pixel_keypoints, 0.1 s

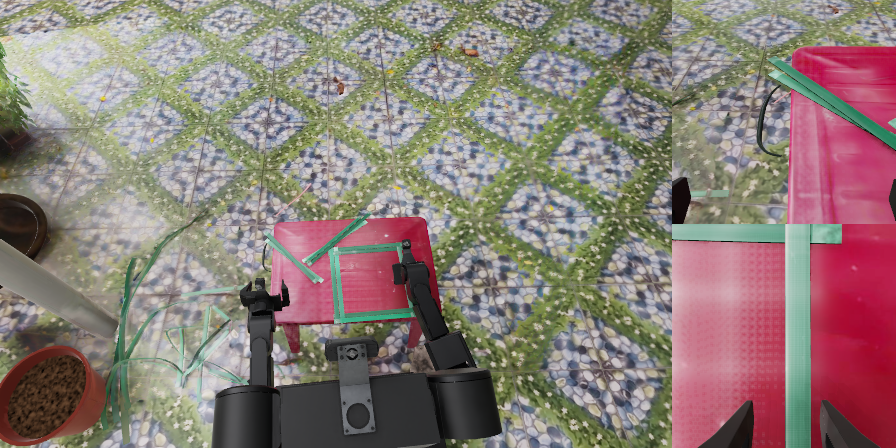R 229 162 1325, -2 9 100, 99 -10 3, 33. L -222 192 1260, -6 -58 81, 100 -6 3, 99. Camera 1245, -2 -53 -85

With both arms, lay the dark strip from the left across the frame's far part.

R576572495559571495577567496 L427632501
